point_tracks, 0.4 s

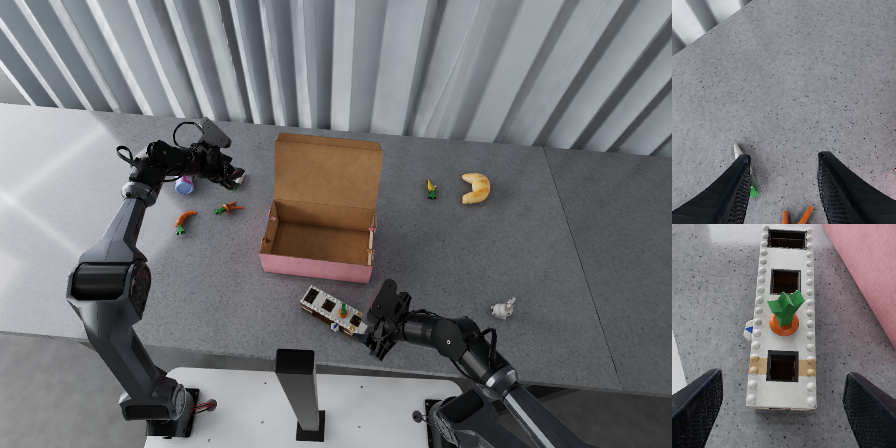R 65 204 774, -61 12 78, 49 -72 49, 70. L -253 -141 903, 40 -11 91, 70 68 -23, 39. Camera 834, 3 -56 -83
0: (410.7, 327.1, 0.680)
1: (356.9, 340.0, 0.752)
2: (376.2, 303.4, 0.796)
10: (196.5, 165.0, 0.793)
11: (240.7, 174.5, 0.896)
12: (225.3, 159.0, 0.909)

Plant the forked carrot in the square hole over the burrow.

0: (410.2, 325.5, 0.683)
1: (356.6, 336.5, 0.757)
2: (376.5, 300.7, 0.799)
10: (190.7, 177.3, 0.827)
11: (228.4, 201.9, 0.925)
12: (215.9, 187.6, 0.949)
